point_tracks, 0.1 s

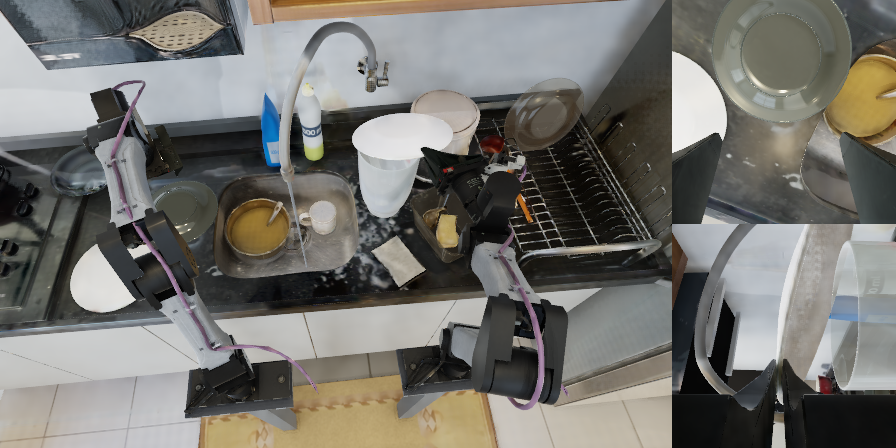R 191 -149 808, -35 -82 44, -3 48 87, 4. L -418 -107 901, -26 4 97, 87 -42 25, 87. Camera 1087, -3 -52 -85
0: (456.9, 197.8, 0.754)
1: (429.7, 148.1, 0.797)
2: (427.0, 155.5, 0.818)
10: (143.6, 168.5, 0.785)
11: (177.6, 168.9, 0.914)
12: (131.8, 186.9, 0.888)

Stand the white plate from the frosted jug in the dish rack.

0: (482.5, 174.9, 0.683)
1: (457.6, 119.6, 0.726)
2: (456.0, 126.5, 0.744)
10: (140.8, 163.6, 0.844)
11: (165.3, 162.5, 0.973)
12: (125.0, 185.2, 0.937)
